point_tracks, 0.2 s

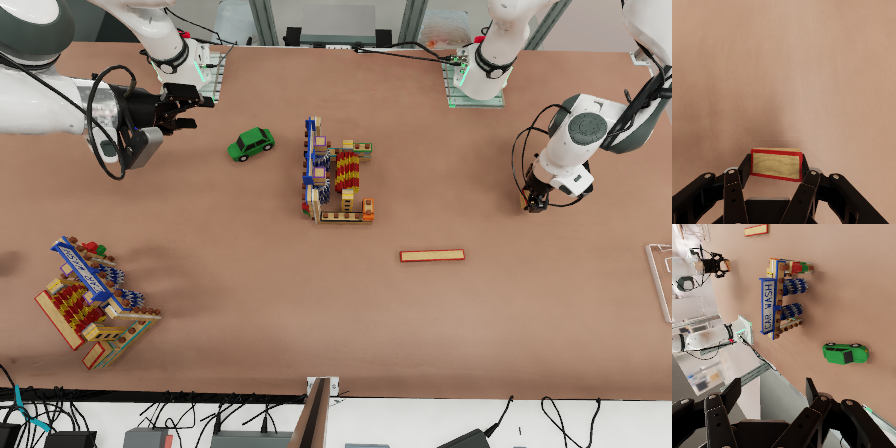R -284 -236 673, 59 -22 78, -71 31 63, 82. L 589 -78 970, 22 34 91, -11 94 -33, 64. Camera 935, 0 -32 -95
0: (143.1, 109.7, 0.580)
1: (214.3, 100.1, 0.641)
2: (193.0, 125.3, 0.705)
10: (542.1, 180.4, 0.861)
11: (528.4, 211.3, 0.957)
12: (526.1, 186.6, 0.984)

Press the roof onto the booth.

0: (143.1, 109.5, 0.580)
1: (214.3, 99.9, 0.641)
2: (192.9, 125.2, 0.705)
10: (539.1, 164.5, 0.800)
11: (522.7, 193.3, 0.902)
12: (524.7, 180.1, 0.915)
